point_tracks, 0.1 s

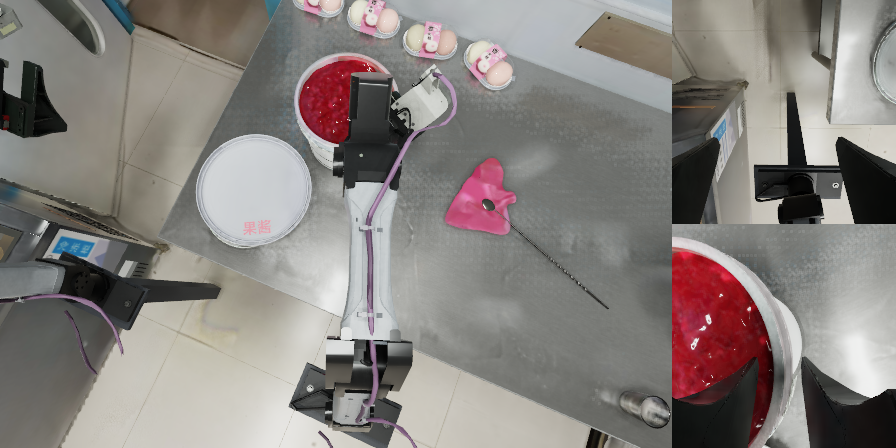R 93 -176 676, 42 -46 79, 64 76 10, 32. L -478 -177 560, 17 -26 95, 92 38 -6, 87. Camera 824, 0 -19 -98
0: (361.9, 150.7, 0.581)
1: (375.9, 121.6, 0.673)
2: (392.8, 142.9, 0.678)
10: (-58.7, 109.0, 0.446)
11: (64.2, 124.8, 0.556)
12: (5.8, 100.5, 0.563)

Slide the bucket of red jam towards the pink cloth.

0: (361.9, 151.3, 0.583)
1: (375.4, 122.2, 0.675)
2: (392.6, 143.6, 0.680)
10: (-58.8, 109.0, 0.446)
11: (64.2, 124.8, 0.556)
12: (5.7, 100.4, 0.563)
